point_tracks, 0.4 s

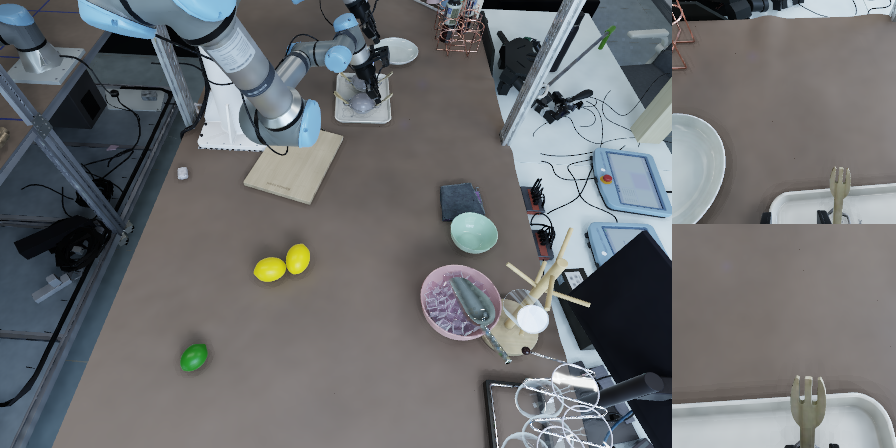R 159 -478 1473, 42 56 71, -9 81 -58, 27. L 156 -711 1487, 54 53 66, -10 81 -57, 32. Camera 1003, 1 -57 -82
0: (366.3, 71.5, 1.387)
1: (378.1, 94.3, 1.487)
2: (377.7, 102.0, 1.459)
10: (361.2, 10.4, 1.408)
11: (376.4, 42.0, 1.472)
12: (376.9, 34.7, 1.502)

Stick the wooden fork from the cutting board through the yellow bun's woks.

0: (364.7, 64.0, 1.344)
1: (376.9, 88.0, 1.443)
2: (376.6, 95.7, 1.416)
10: (361.2, 10.5, 1.408)
11: (376.4, 42.0, 1.472)
12: (376.9, 34.7, 1.502)
